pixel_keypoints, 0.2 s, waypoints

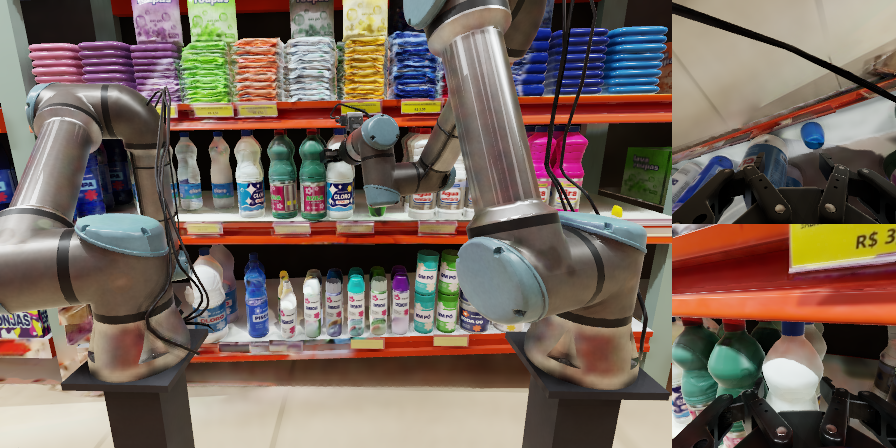R 11 -183 1115, -28 4 96, 96 -9 28, 77. L -515 279 1214, 29 77 57, -89 0 46, 76. Camera 866, -2 -97 -25

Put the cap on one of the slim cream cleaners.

R517391500488406501519404499 L311605521318636524340644531
